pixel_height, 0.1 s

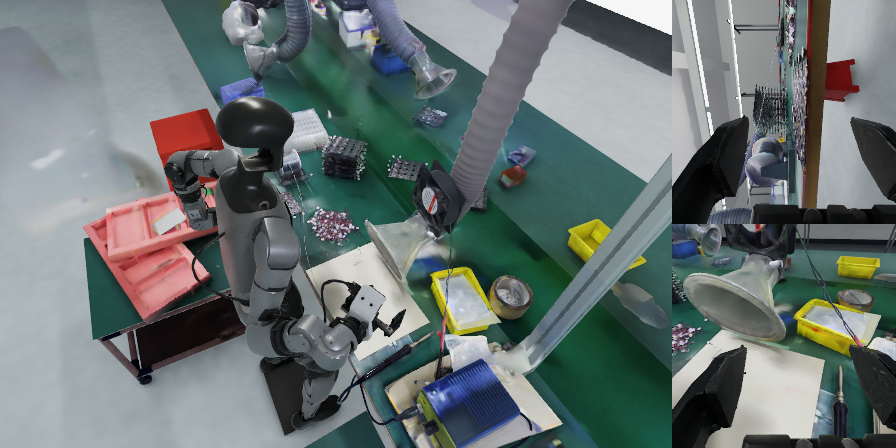R 101 729 439, 63 25 73, 75 3 -66, 80. L -236 881 834, 98 4 18, -4 100 -1, 79. Camera 892, 0 74 67, 100 0 0

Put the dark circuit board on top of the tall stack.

L261215007498501501501
